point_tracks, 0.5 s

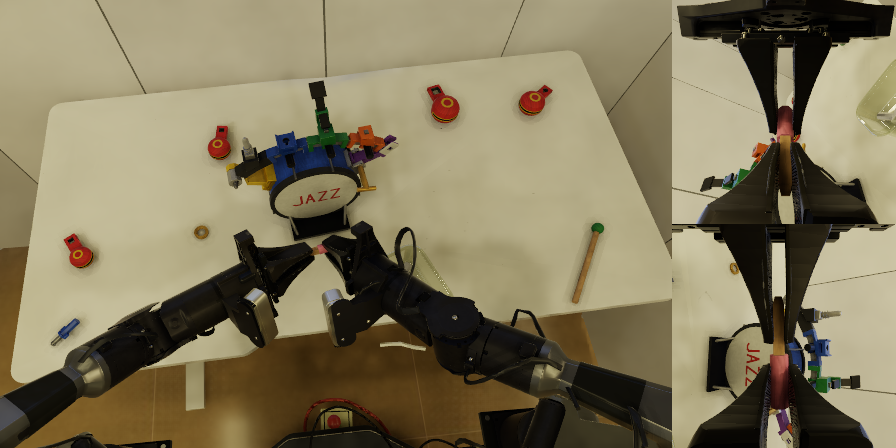R -3 33 680, -61 -40 68, -15 -79 -59, 12. L -45 42 679, 83 -42 36, 15 79 59, 7. Camera 868, -1 -43 -90
0: (394.2, 291.0, 0.598)
1: (335.5, 257.0, 0.690)
2: (332.0, 239.2, 0.671)
10: (223.4, 296.5, 0.636)
11: (305.0, 262.3, 0.687)
12: (301.2, 247.3, 0.671)

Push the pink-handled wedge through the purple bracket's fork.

0: (394.4, 290.4, 0.598)
1: (336.8, 260.0, 0.694)
2: (331.8, 234.1, 0.666)
10: (223.9, 295.9, 0.638)
11: (304.3, 260.0, 0.688)
12: (301.7, 249.0, 0.676)
